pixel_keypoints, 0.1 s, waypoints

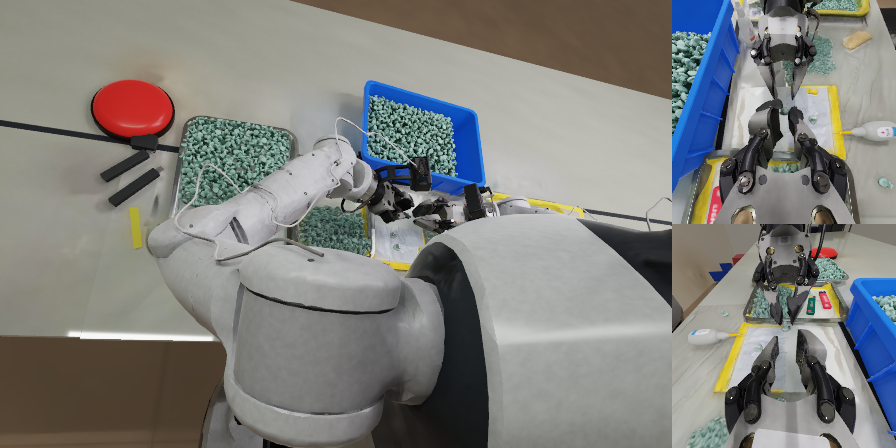R 186 -19 939, -99 -4 -14, -3 -89 45, 23. L 154 -26 919, 66 33 67, 2 89 -45, 8. Camera 802, 29 -44 -85

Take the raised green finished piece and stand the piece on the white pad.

R627490498579503497577474500 L535452501567488503566476500
